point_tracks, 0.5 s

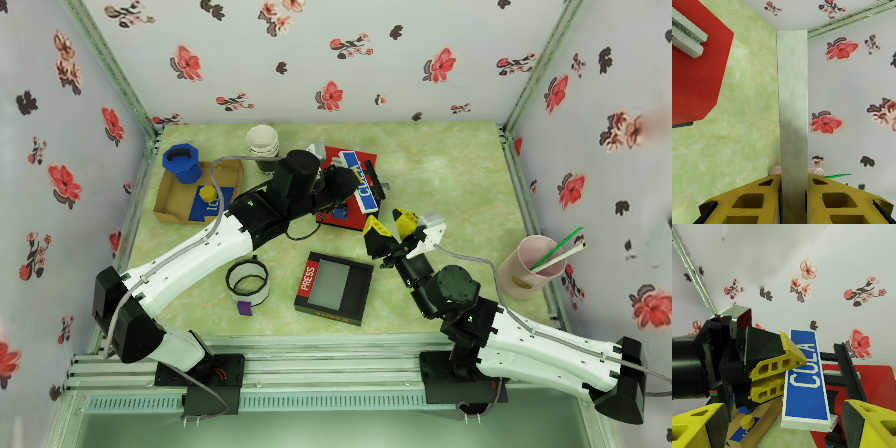R 91 -13 740, -44 -84 31, 81 -23 54, 57. L 39 -87 810, 71 -31 64, 50 -42 -76, 10. Camera 985, -1 -49 -87
0: (417.1, 273.7, 0.703)
1: (369.0, 221.8, 0.720)
2: (399.6, 212.9, 0.761)
10: (311.5, 197.0, 0.734)
11: (359.1, 177.8, 0.799)
12: (351.4, 185.0, 0.822)

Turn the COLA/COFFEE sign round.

0: (415.9, 273.5, 0.704)
1: (370.3, 220.2, 0.728)
2: (402.7, 213.1, 0.765)
10: (311.2, 197.2, 0.738)
11: (355.4, 177.9, 0.809)
12: (353.9, 186.5, 0.820)
